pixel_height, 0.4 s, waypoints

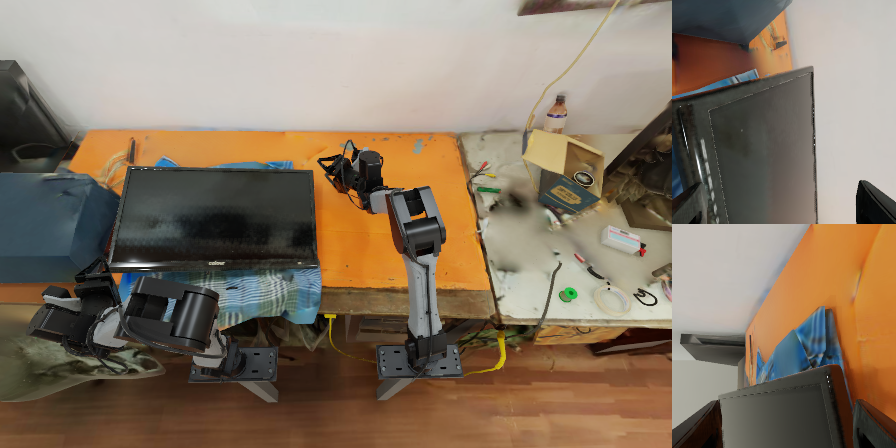R -15 838 722, -75 26 61, 31 95 -1, 64. L -530 784 344, -28 26 92, 14 -94 30, 72. Camera 940, 2 85 53, 100 -2 0

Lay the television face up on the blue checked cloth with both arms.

R331162138494500493501 L113276156491500481503
